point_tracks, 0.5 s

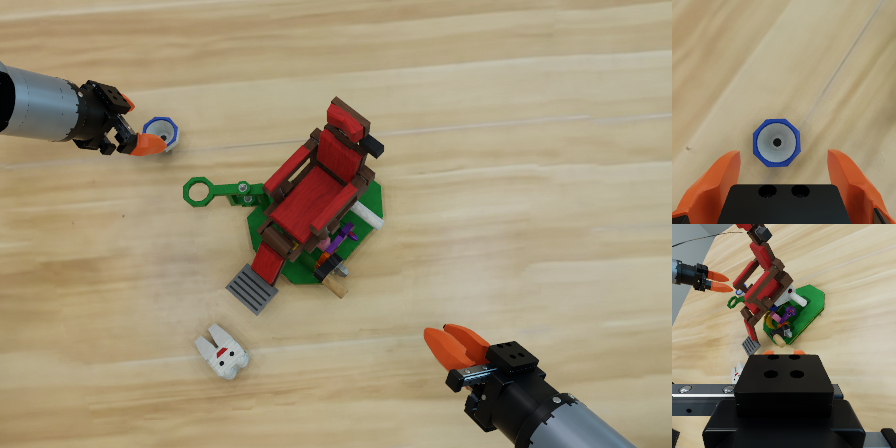R 102 105 563, -50 -43 75, 83 -2 55, 18. L -241 -123 741, 37 -3 93, 63 74 -23, 63. Camera 756, 0 -30 -95
0: (539.6, 421.2, 0.473)
1: (428.3, 337.6, 0.552)
2: (458.0, 332.7, 0.573)
10: (66.7, 111.9, 0.629)
11: (161.6, 149.6, 0.731)
12: (124.5, 102.5, 0.750)

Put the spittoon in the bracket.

0: (539.3, 421.2, 0.473)
1: (427.9, 337.6, 0.552)
2: (458.0, 332.6, 0.573)
10: (69.1, 114.9, 0.640)
11: (162.8, 150.4, 0.742)
12: (125.1, 104.6, 0.761)
